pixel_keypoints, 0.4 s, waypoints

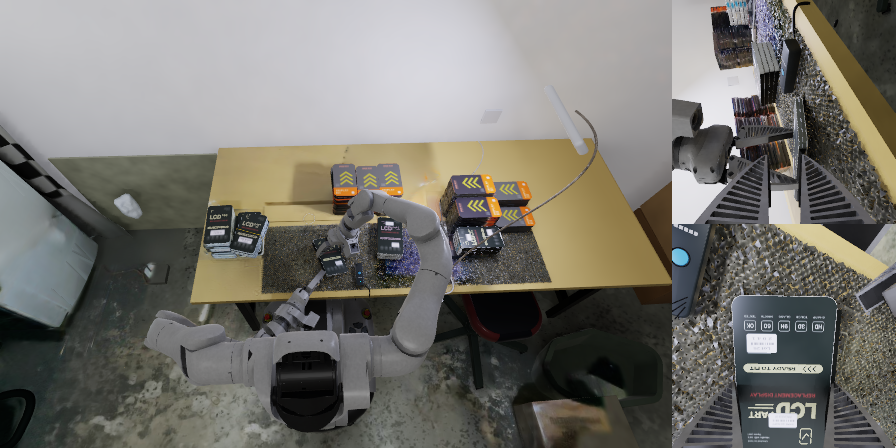R -25 116 1509, -33 48 81, -88 15 -44, 95. L -60 201 1415, 50 -58 64, -28 59 76, 32. Camera 1379, 1 -53 -85

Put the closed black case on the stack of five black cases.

R504522500505538498482545502 L468612514483585517487574512
